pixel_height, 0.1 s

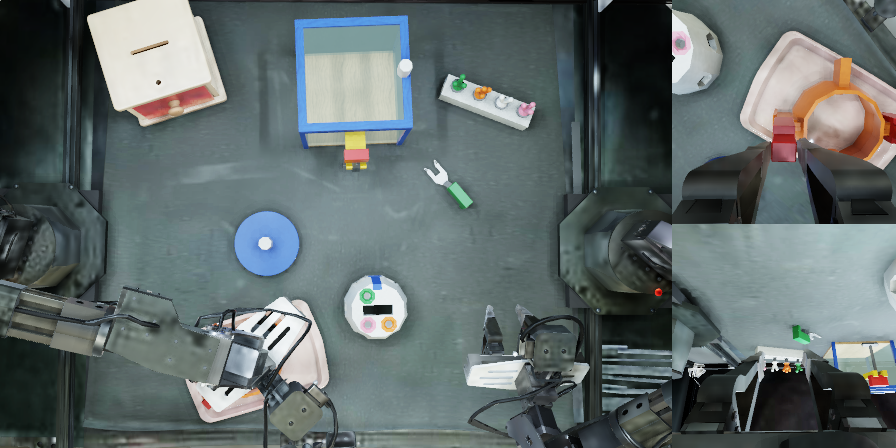R 248 755 -92, -2 68 73, -100 -2 -1, 34. L -88 727 -134, 16 98 -15, -69 0 -72, 18. Camera 870, 0 100 5, 100 0 0

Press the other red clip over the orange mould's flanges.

R505313115500500500501 L269346141500500500482
